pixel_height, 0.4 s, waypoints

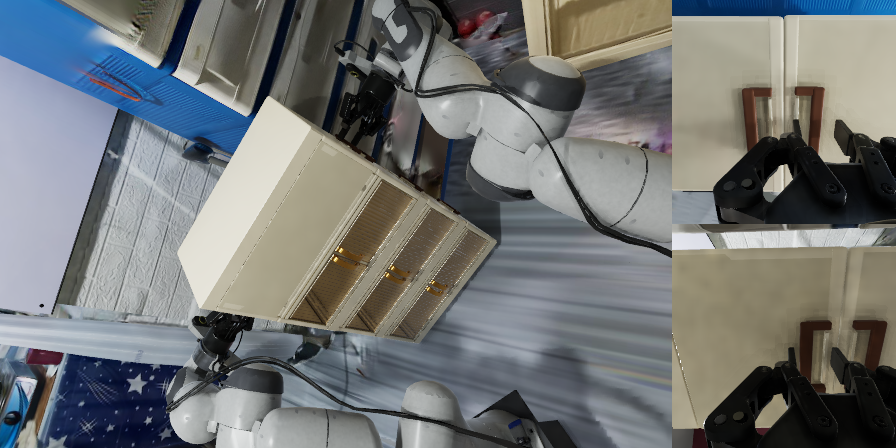R -560 649 594, -73 2 -68, 3 100 0, 42. L -932 643 248, 75 -1 66, 0 -100 -1, 42. Camera 1373, -63 67 39, 73 68 0

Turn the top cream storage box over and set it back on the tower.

R346143726500500502496 L248295730499499501496
